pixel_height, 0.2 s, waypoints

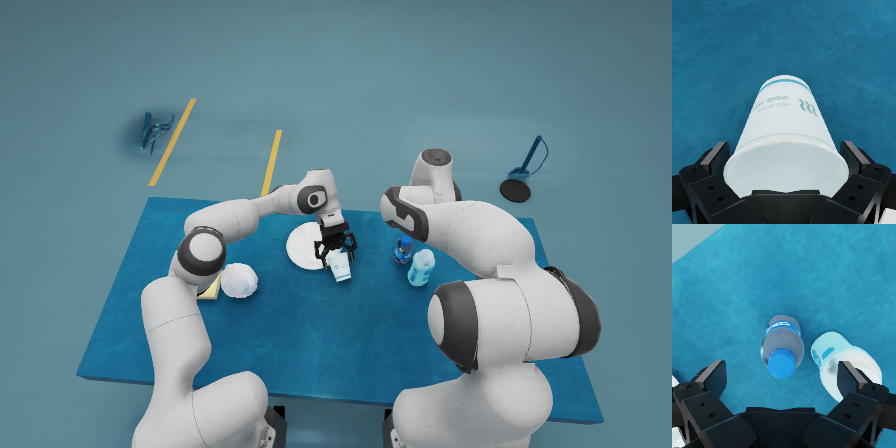R 233 920 627, 1 100 8, 80 4 -60, 85. L 4 1097 594, 20 75 -63, -95 0 -30, 85. Camera 1134, 0 82 57, 100 1 0

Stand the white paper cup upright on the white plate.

R420222238499500501499 L339263037500500500501
